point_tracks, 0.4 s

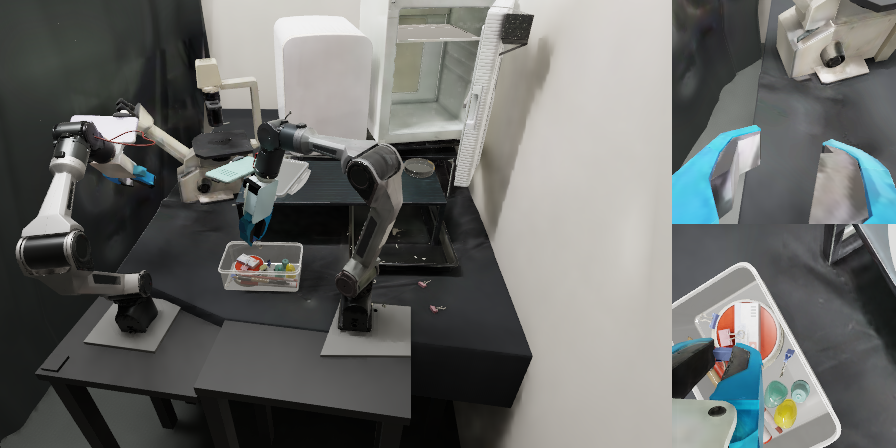R -214 35 1083, -30 72 63, 52 -43 74, 16. L -537 -113 1151, -1 14 99, 100 -3 1, 40. Camera 786, 1 -81 -58
0: (261.4, 202.7, 1.007)
1: (247.9, 240.9, 1.069)
2: (257.3, 234.4, 1.096)
10: (117.0, 170.9, 1.032)
11: (150.3, 182.3, 1.151)
12: (128.2, 183.0, 1.151)

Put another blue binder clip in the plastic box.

0: (238.2, 215.0, 1.014)
1: (233.0, 251.9, 1.084)
2: (236.9, 246.5, 1.101)
10: (116.9, 170.9, 1.032)
11: (150.4, 182.3, 1.151)
12: (127.9, 183.0, 1.151)
